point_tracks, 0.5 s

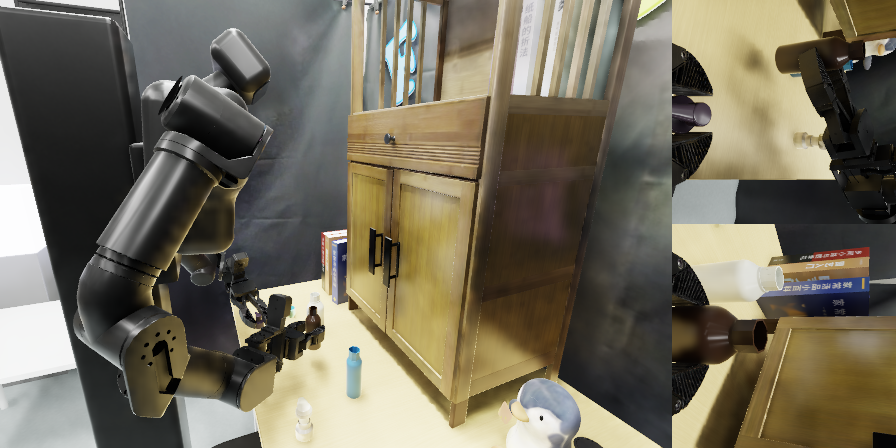R -63 293 914, 44 2 90, 89 11 -44, 43. L -239 304 1015, 56 56 -61, -79 16 -59, 29. Camera 644, 0 -96 -27
0: (289.3, 340.9, 0.807)
1: (304.2, 325.3, 0.928)
2: (323.4, 331.0, 0.900)
10: (244.5, 294.6, 1.088)
11: (252.1, 323.8, 1.001)
12: (266.7, 318.5, 1.029)

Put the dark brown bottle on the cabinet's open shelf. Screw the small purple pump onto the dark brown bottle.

0: (292.4, 337.3, 0.802)
1: (314.4, 324.2, 0.913)
2: (320.5, 326.1, 0.903)
10: (248.6, 290.6, 1.071)
11: (261.8, 318.2, 0.994)
12: (267.7, 316.0, 1.006)
